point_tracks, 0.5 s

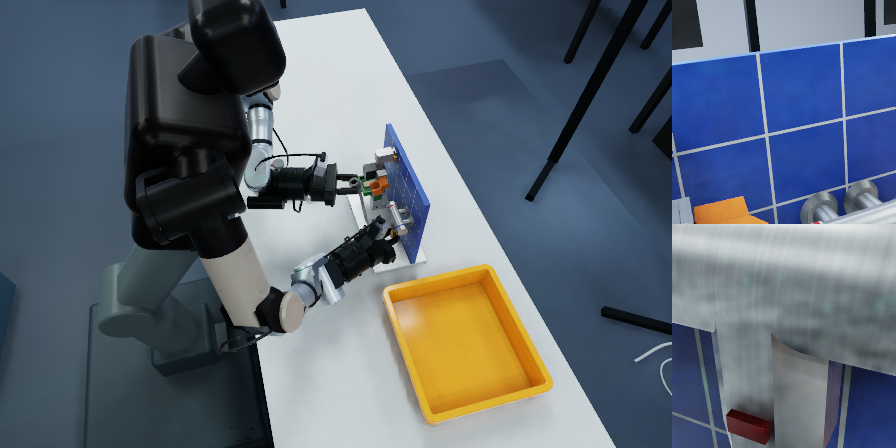R 153 33 1255, 76 -41 51, 64 62 -45, 17. L 46 -103 1184, 99 1 -13, -7 87 -49, 27. Camera 1114, 0 -59 -81
0: (359.9, 255.7, 1.194)
1: (387.2, 232.0, 1.264)
2: (396.5, 240.5, 1.247)
10: (308.2, 184.4, 1.199)
11: (353.3, 191.9, 1.172)
12: (354.2, 176.8, 1.195)

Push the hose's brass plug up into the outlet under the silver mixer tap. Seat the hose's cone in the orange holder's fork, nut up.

0: (360.1, 254.7, 1.190)
1: (389.6, 233.0, 1.255)
2: (394.7, 237.6, 1.246)
10: (308.2, 184.4, 1.199)
11: (353.5, 187.5, 1.179)
12: (353.9, 181.1, 1.188)
